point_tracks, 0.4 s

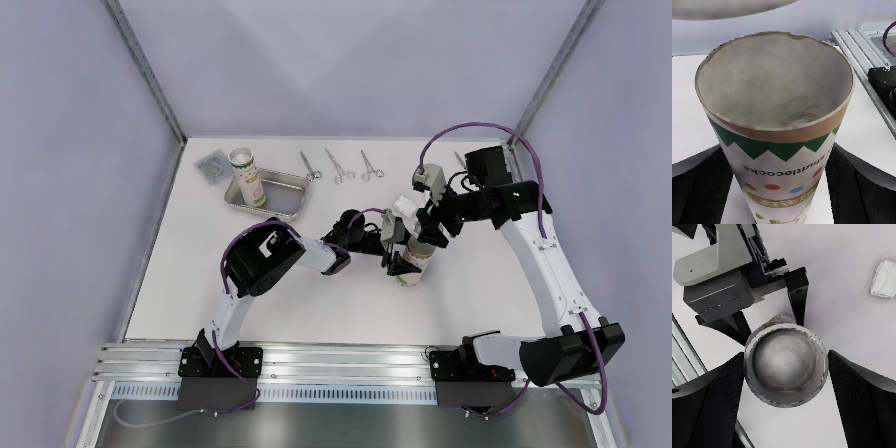R 204 4 822, -60 11 79, 47 -75 46, 66. L 207 82 922, 99 13 -10, -16 85 -50, 64. Camera 963, -1 -52 -86
0: (474.8, 219.7, 0.727)
1: (419.6, 240.7, 0.802)
2: (433.4, 211.9, 0.842)
10: (370.7, 249.8, 0.934)
11: (417.2, 271.7, 0.901)
12: (419.0, 241.8, 0.944)

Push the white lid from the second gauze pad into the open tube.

0: (472.0, 226.3, 0.736)
1: (417.7, 244.4, 0.813)
2: (430.3, 217.6, 0.848)
10: (370.0, 249.6, 0.935)
11: (416.5, 269.1, 0.907)
12: (417.8, 244.5, 0.944)
